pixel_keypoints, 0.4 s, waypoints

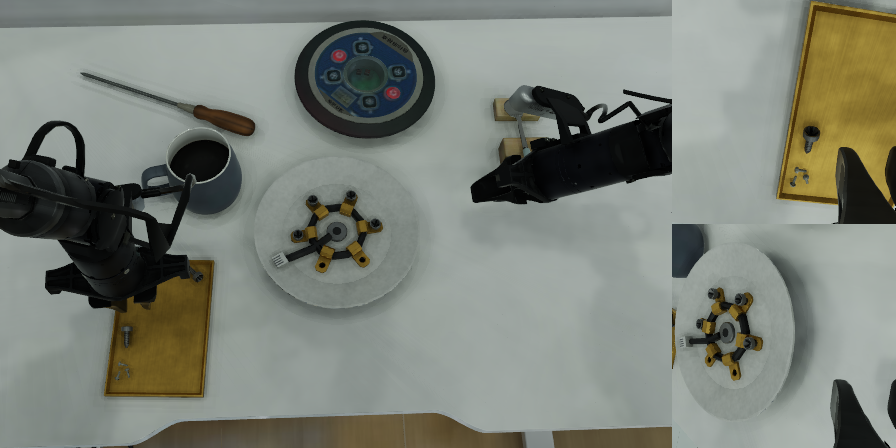R 184 -41 870, -66 19 73, 74 -4 67, 26. L -228 83 825, -1 44 90, 99 -11 7, 21. Camera 863, 2 -41 -91

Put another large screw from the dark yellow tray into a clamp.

R742411500640449498665449502 L266556516296636505262637501
